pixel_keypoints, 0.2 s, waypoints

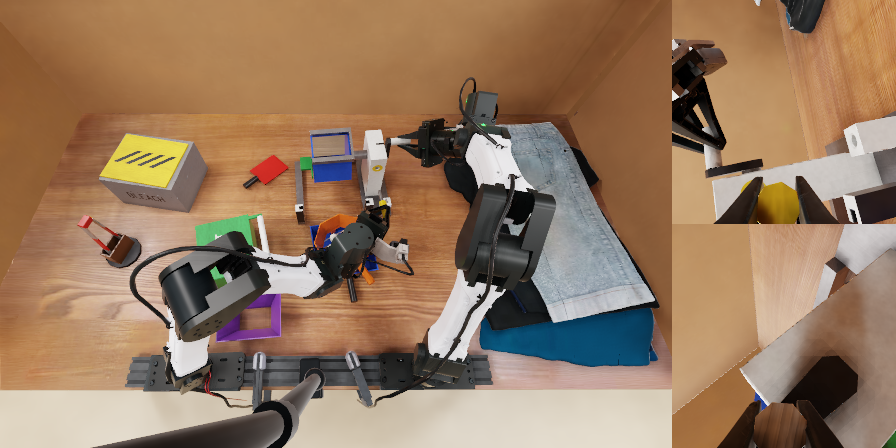R 163 -201 807, -71 -22 67, 7 92 37, 18. L 113 -28 775, 55 -61 57, -19 57 80, 16. Camera 805, 0 -46 -89

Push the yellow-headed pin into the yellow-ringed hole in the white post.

R613381500567367502567386498 L519522490548477478550470493
